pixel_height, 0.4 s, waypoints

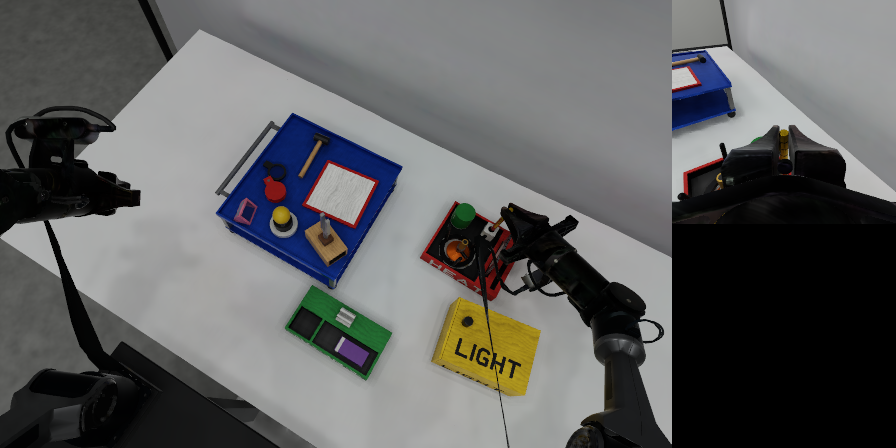R 315 701 322, -42 31 85, 89 -3 45, 8. L -309 535 283, 9 86 50, -99 3 14, 18. Camera 835, 0 92 39, 100 0 0

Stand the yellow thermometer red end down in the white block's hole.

R507216116499501501492 L115189299500500500499
